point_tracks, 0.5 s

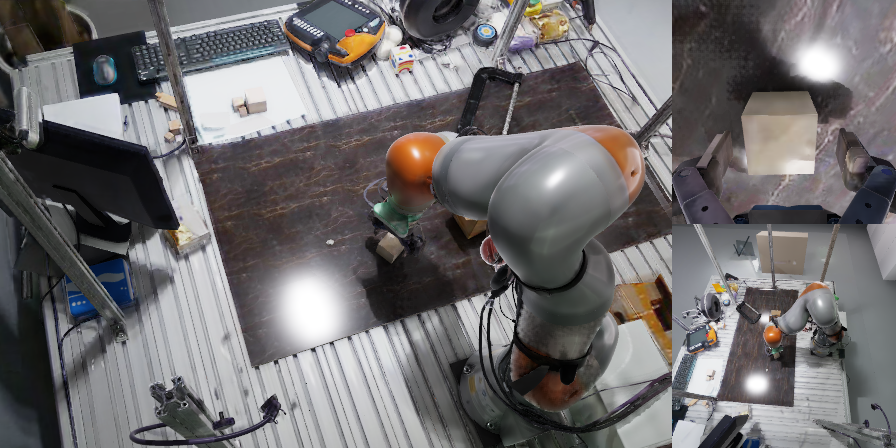R 139 47 1451, -7 44 90, -76 -61 24, 79. Camera 1349, 7 -44 -89
0: (400.2, 221.5, 1.344)
1: (407.6, 255.2, 1.440)
2: (376.5, 230.5, 1.463)

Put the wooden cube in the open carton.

0: (399.4, 221.8, 1.345)
1: (396.2, 247.0, 1.448)
2: (386.6, 239.5, 1.456)
